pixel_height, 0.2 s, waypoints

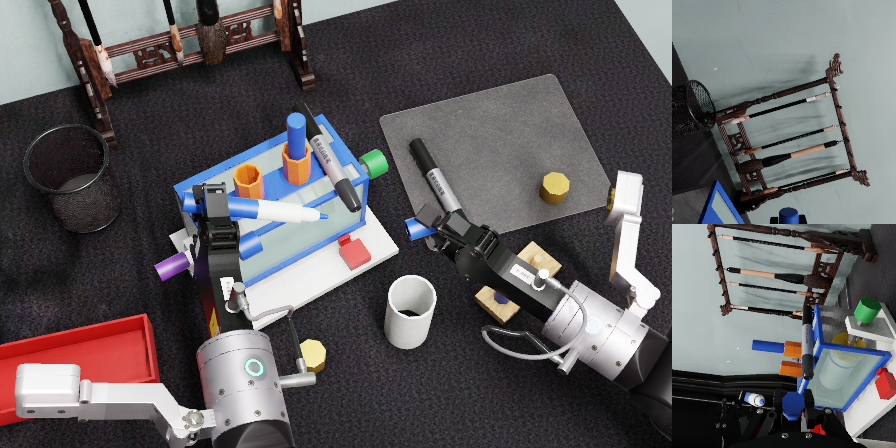R 90 692 376, -80 -3 60, 6 99 12, 18. L -114 628 358, -25 9 96, 27 -95 16, 17. Camera 840, 0 88 48, 100 0 0

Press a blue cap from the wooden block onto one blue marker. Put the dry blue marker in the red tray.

R409225160481514518482 L202215207500499491483
